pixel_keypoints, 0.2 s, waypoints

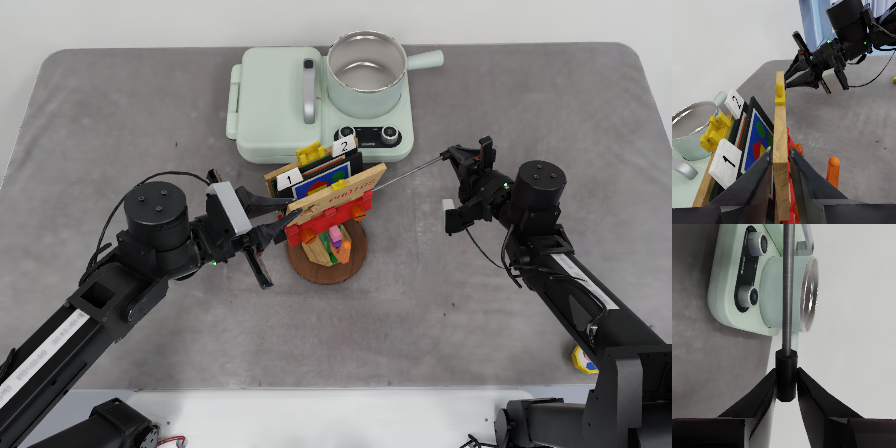R 202 -117 821, -41 -62 66, -16 -67 -73, 15. L -61 -19 659, 81 -33 48, 46 87 -17, 10. Camera 873, 0 -42 -91

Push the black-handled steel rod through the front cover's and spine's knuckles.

R664459500619406497619387503 L373525513458490514452472512
